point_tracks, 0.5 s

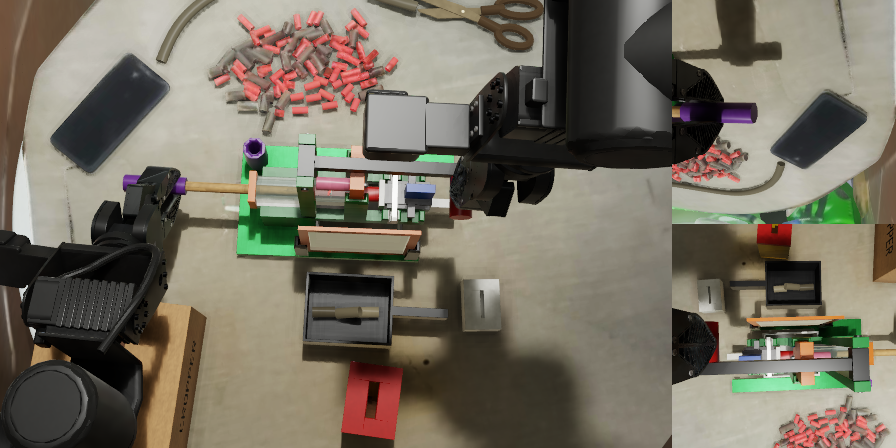R 121 -38 822, -12 19 97, 4 -98 20, 0. L -183 -41 955, 11 -47 88, 4 -88 -47, 18. Camera 1005, 0 -21 -98
0: (505.9, 148.0, 0.705)
1: (465.6, 194.1, 0.820)
2: (466.0, 173.2, 0.824)
10: (132.1, 239.9, 0.850)
11: (165.4, 170.1, 0.946)
12: (167.4, 202.1, 0.964)

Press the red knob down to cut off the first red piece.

0: (488.4, 162.8, 0.746)
1: (453.0, 205.5, 0.861)
2: (453.3, 185.5, 0.865)
10: (131.8, 239.6, 0.850)
11: (165.5, 177.5, 0.950)
12: (166.5, 194.2, 0.960)
